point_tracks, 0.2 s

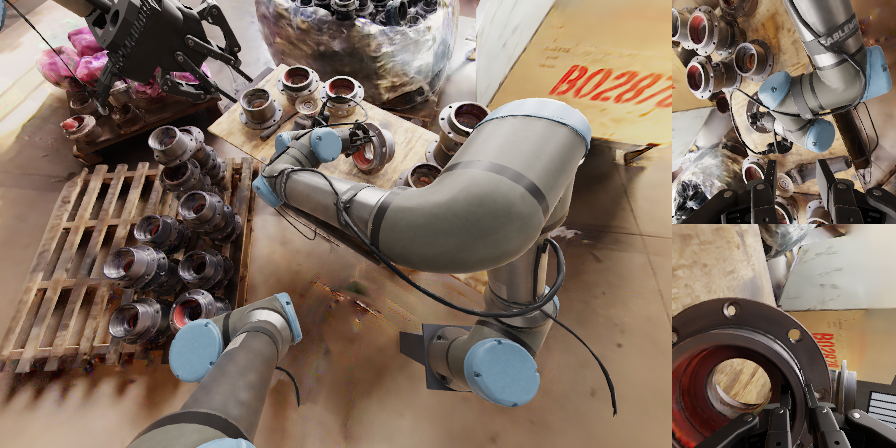R 112 -287 782, 79 -30 53, 31 -54 -78, 15. L -164 -231 393, 45 9 89, -73 62 31, 38. Camera 762, -3 -38 -92
0: (341.4, 141.4, 0.719)
1: (367.6, 141.3, 0.795)
2: (372.0, 132.6, 0.768)
10: (155.5, 24.4, 0.286)
11: (226.8, 98.6, 0.402)
12: (247.8, 70.6, 0.384)

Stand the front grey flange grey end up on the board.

0: (341.0, 141.4, 0.718)
1: (366.1, 143.8, 0.803)
2: (373.1, 129.5, 0.759)
10: (155.5, 24.4, 0.286)
11: (226.9, 98.4, 0.401)
12: (247.6, 70.7, 0.384)
